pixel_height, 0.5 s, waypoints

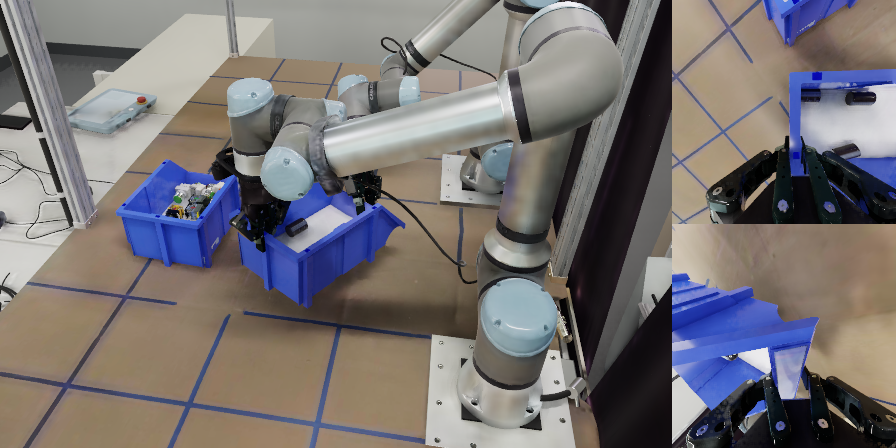R 71 786 1097, 10 69 -71, 58 54 61, 42. L -137 705 880, 0 100 0, 69 0 72, 17. Camera 901, 0 60 80, 100 0 0

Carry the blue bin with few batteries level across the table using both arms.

R353234112500500500460 L242273191500500500483
